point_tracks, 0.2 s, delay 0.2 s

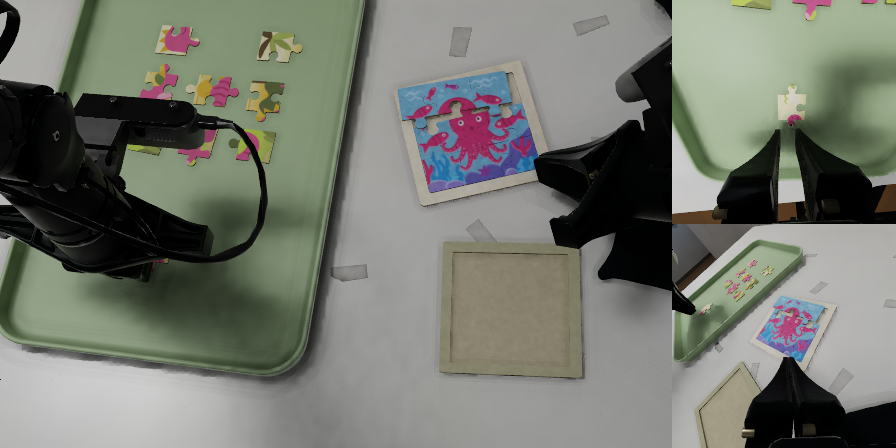R 166 -43 725, -63 -12 77, 71 -50 50, 0. L -162 32 751, 13 38 91, 98 10 -18, 15. Camera 709, -14 -36 -92
0: (694.6, 181.0, 0.632)
1: (543.6, 174.4, 0.720)
2: (558.9, 162.2, 0.730)
10: (75.7, 203.3, 0.641)
11: (154.3, 266.2, 0.748)
12: (112.7, 261.5, 0.754)

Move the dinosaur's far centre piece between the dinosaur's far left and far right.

0: (694.4, 180.9, 0.633)
1: (543.4, 174.6, 0.720)
2: (558.8, 162.4, 0.730)
10: (84.2, 210.6, 0.645)
11: (160.5, 271.9, 0.752)
12: (119.8, 267.0, 0.758)
